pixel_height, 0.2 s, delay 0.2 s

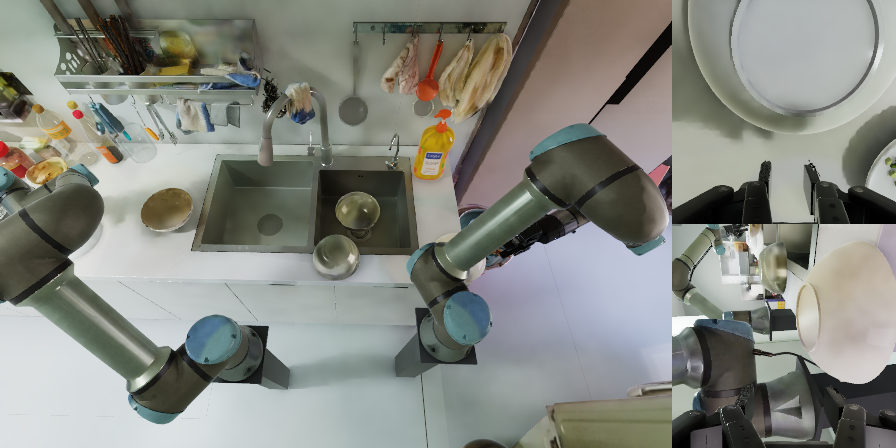R 501 945 441, -90 20 -40, 20 98 2, 60. L -1014 983 615, -33 92 22, -55 0 -84, 29. Camera 1229, -1 87 50, 100 2 0

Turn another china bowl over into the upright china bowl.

R495245221489508549499 L048213246500500500499
